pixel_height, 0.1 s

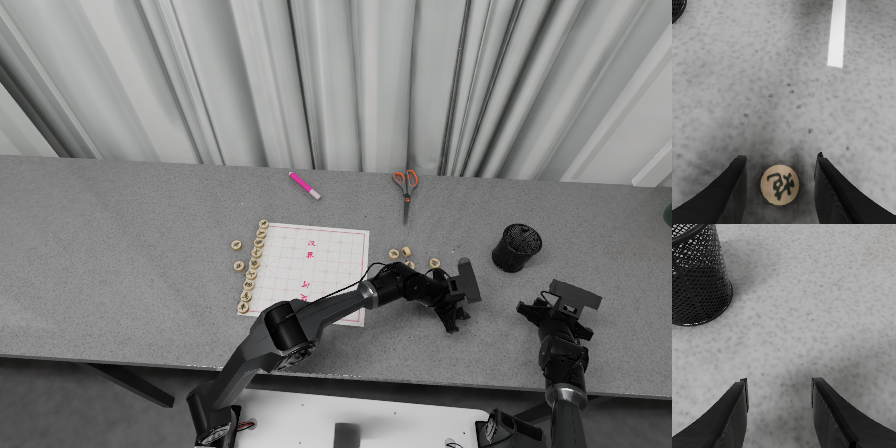R 480 826 343, 33 65 69, 90 -1 -43, 36. L 294 855 354, 69 72 5, 7 1 -100, 36. Camera 905, 0 82 57, 100 0 0

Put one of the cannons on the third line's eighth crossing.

R548306079500500500499 L461308047500500500499
